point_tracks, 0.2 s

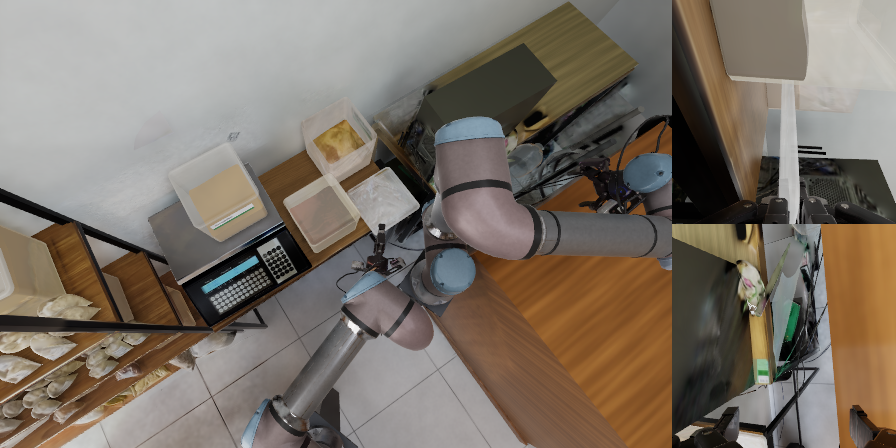R 655 -96 960, -27 -3 96, 41 90 14, 88. L 166 14 1265, 16 -93 32, 0 -32 -95, 8. Camera 1268, 0 -29 -96
0: (621.1, 185.5, 0.844)
1: (568.8, 170.8, 0.952)
2: (581.2, 206.7, 0.967)
10: (377.8, 259.9, 1.227)
11: (382.4, 226.5, 1.252)
12: (381.4, 229.0, 1.279)

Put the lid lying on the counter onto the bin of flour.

0: (621.2, 185.5, 0.844)
1: (568.9, 170.8, 0.952)
2: (581.3, 206.7, 0.967)
10: (377.7, 255.8, 1.206)
11: (382.5, 222.5, 1.237)
12: (381.7, 224.4, 1.256)
